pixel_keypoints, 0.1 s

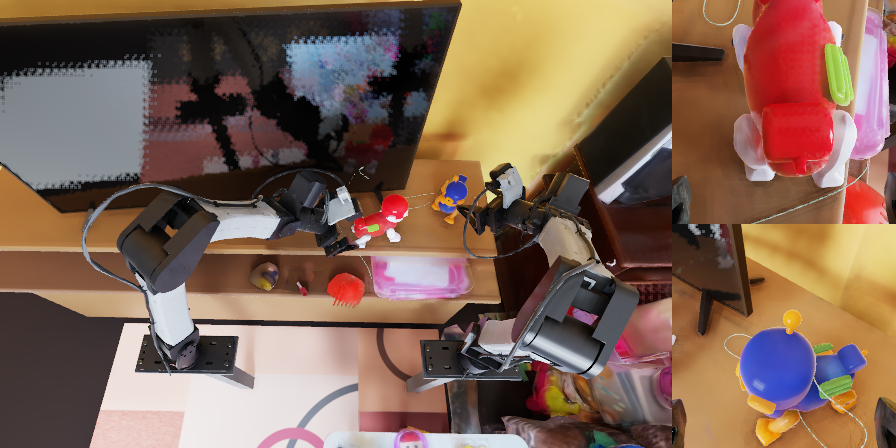R 321 -61 851, -55 -37 75, 77 -57 28, 94. L 31 10 916, 73 17 67, 24 84 -48, 98. Camera 1015, 1 -47 -88

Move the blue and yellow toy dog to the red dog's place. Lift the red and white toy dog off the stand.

R683494510619486508650450511 L478490496523536492512474492
